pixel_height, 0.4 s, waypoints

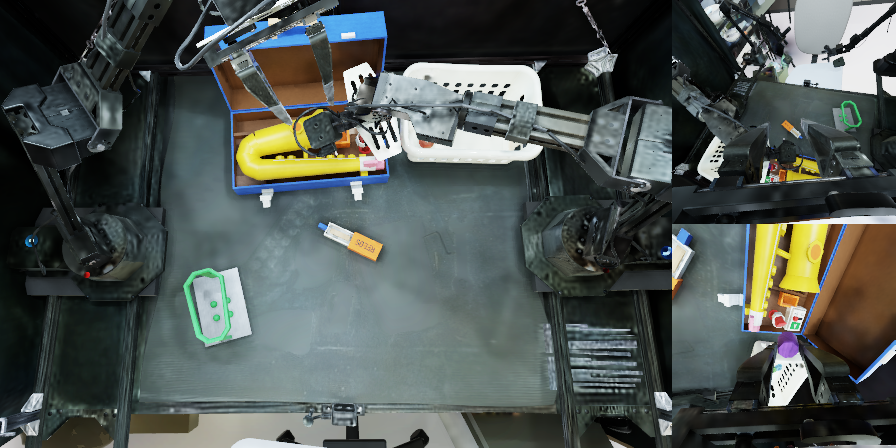R 44 693 346, -7 95 30, -36 -30 88, 31. L -42 434 238, 38 57 -73, -92 16 -36, 46. Camera 860, -2 98 22, 100 2 0

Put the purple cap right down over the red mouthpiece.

R368123141478503495469 L307106426500500500501
